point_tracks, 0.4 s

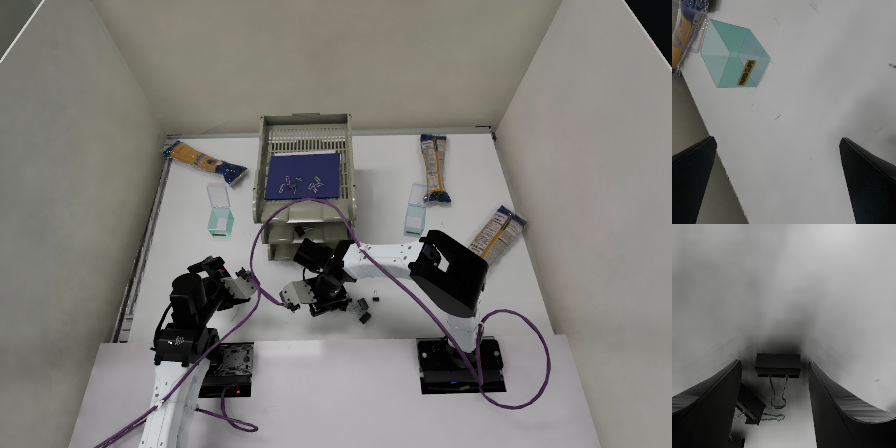R -21 207 979, -31 62 73, -42 -77 48, 46. L -299 122 949, 20 -51 83, 44 81 39, 85. Camera 968, -1 -50 -86
0: (342.7, 278.8, 0.892)
1: (333.3, 312.6, 0.963)
2: (323.3, 291.1, 0.995)
10: (195.9, 303.7, 0.849)
11: (231.3, 286.5, 0.969)
12: (208.4, 255.5, 0.928)

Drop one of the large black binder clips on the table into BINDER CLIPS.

0: (342.1, 279.1, 0.897)
1: (329.2, 305.1, 0.979)
2: (325.9, 298.0, 0.989)
